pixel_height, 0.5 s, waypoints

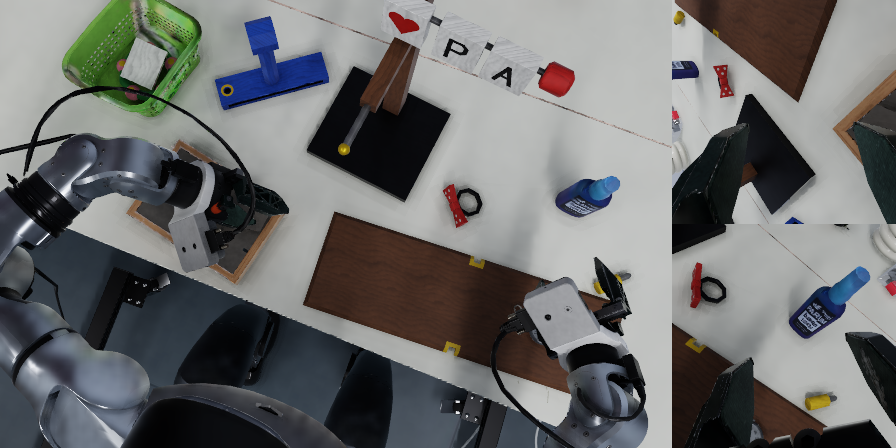R 256 692 75, 6 57 82, 76 -56 33, 60. L -86 738 156, 70 70 -14, -71 70 -8, 59. Camera 833, 0 98 19, 100 0 0

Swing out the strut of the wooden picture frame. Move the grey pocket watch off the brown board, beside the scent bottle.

R562347049465515557501 L264239087547546527499
